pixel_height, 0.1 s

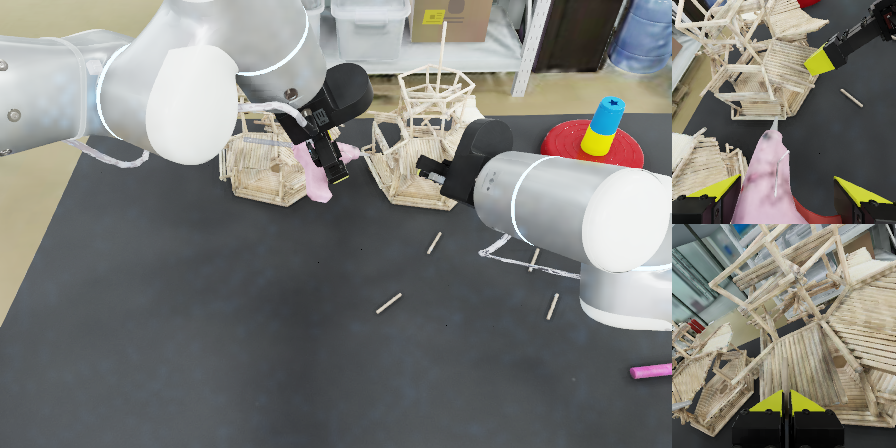R 124 579 624, -39 51 77, 84 54 6, 3. L -19 524 598, 25 92 31, 33 22 -92, 65. Camera 690, -1 74 67, 100 2 0

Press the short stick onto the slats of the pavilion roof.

R425171111500500500497 L309174146500491495459
